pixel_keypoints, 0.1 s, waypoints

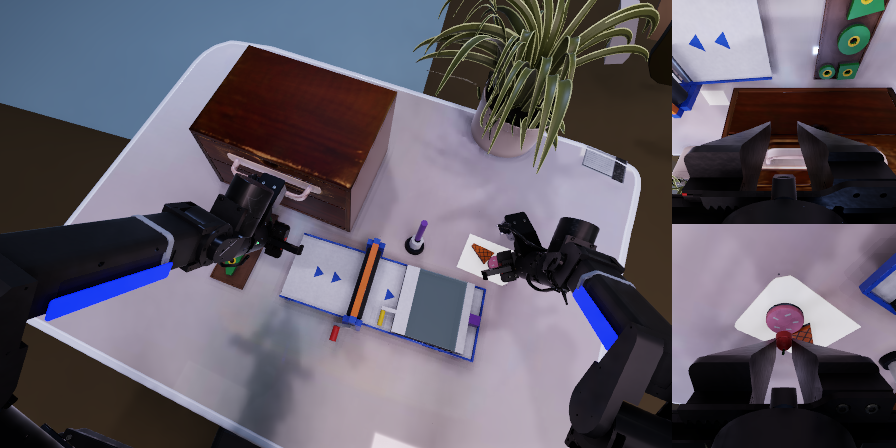R 363 78 784, -7 -2 100, -98 21 -7, 15. L -120 11 688, 22 -8 97, -91 -36 18, 27. Camera 803, -2 -39 -92

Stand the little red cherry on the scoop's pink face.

R697569522669556518657560519 L408520500425502501449517500
